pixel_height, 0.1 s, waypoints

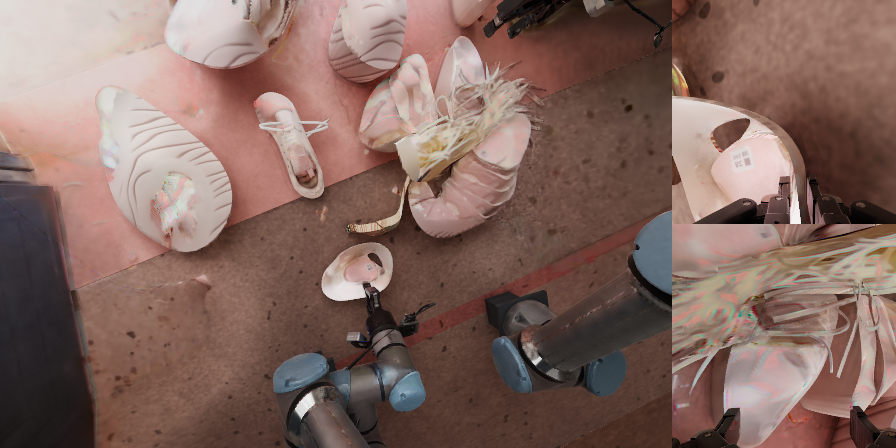R 428 585 341, -31 91 -27, -90 -38 -23, 87. L 188 759 -294, -6 92 39, 14 39 -91, 16. Camera 795, 12 98 -12, 99 -12 0

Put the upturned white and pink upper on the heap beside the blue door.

R497034210501500500500 L367290040500500500484
